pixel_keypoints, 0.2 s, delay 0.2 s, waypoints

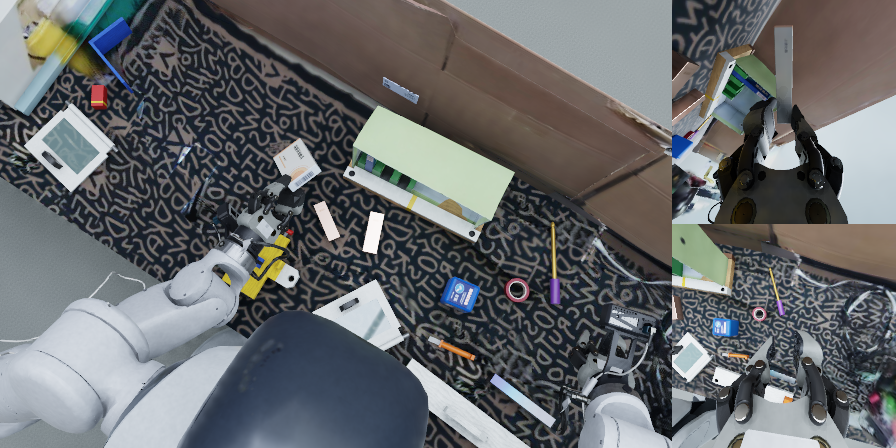R 418 186 1040, 18 -45 87, 95 30 -5, 24. L -84 -69 1156, 55 -77 32, -50 -61 -61, 18. Camera 1272, 0 -17 -99

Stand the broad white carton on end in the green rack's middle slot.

R770747500742664500771678499 L442525487477446507483458493
